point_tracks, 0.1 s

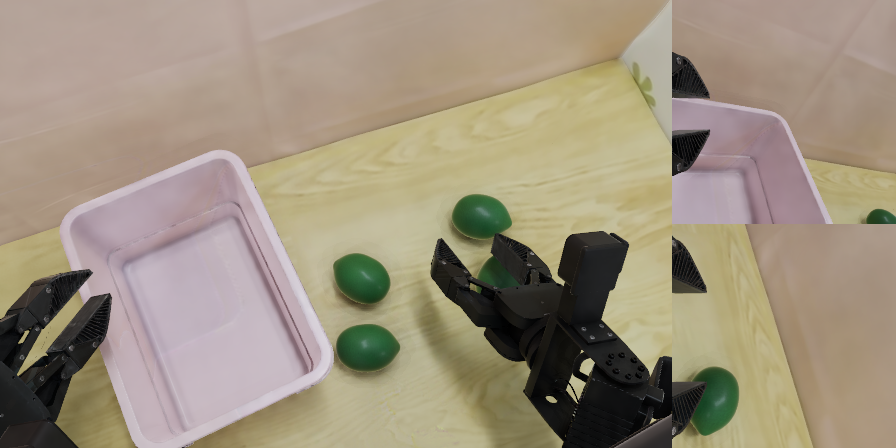R 153 25 762, -32 -52 79, 94 -7 33, 69. L -226 63 612, 30 -60 74, 42 78 46, 27. Camera 825, 0 -36 -93
0: (531.0, 312.4, 0.667)
1: (437.3, 249.4, 0.748)
2: (506.6, 242.8, 0.777)
10: (-4.3, 399.1, 0.524)
11: (100.3, 312.0, 0.623)
12: (69.4, 274.0, 0.601)

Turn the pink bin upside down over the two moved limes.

0: (531.0, 312.6, 0.667)
1: (437.6, 249.4, 0.748)
2: (506.3, 242.9, 0.777)
10: (-40.0, 439.1, 0.518)
11: (60.4, 356.7, 0.629)
12: (32.3, 318.0, 0.610)
